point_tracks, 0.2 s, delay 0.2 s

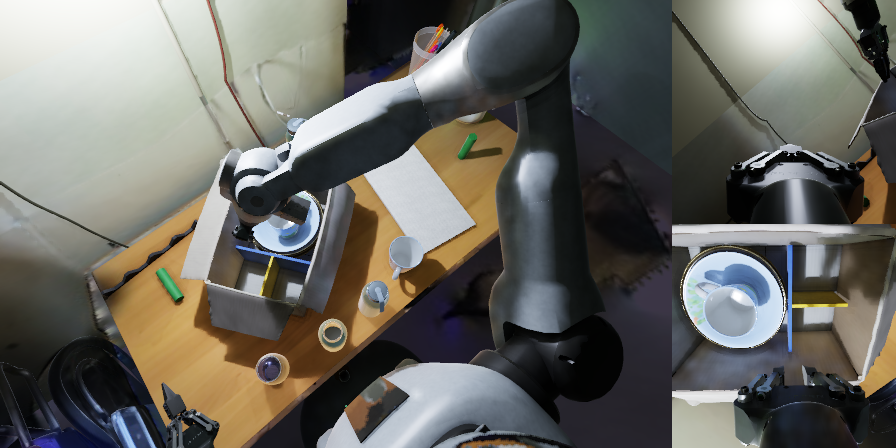R -206 19 777, -34 29 89, -23 90 -38, 24. L -299 286 609, -57 -79 23, 58 -19 79, 0. Camera 963, 0 -39 -92
0: (250.2, 215.5, 0.670)
1: (247.1, 223.7, 0.786)
2: (240.6, 241.4, 0.769)
10: (197.8, 452.1, 0.582)
11: (170.4, 384.5, 0.617)
12: (159.4, 390.9, 0.601)

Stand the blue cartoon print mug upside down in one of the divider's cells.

0: (264.8, 203.7, 0.706)
1: (261.0, 202.3, 0.834)
2: (254.4, 247.7, 0.790)
10: (197.8, 451.9, 0.582)
11: (170.5, 384.3, 0.617)
12: (159.4, 390.7, 0.601)
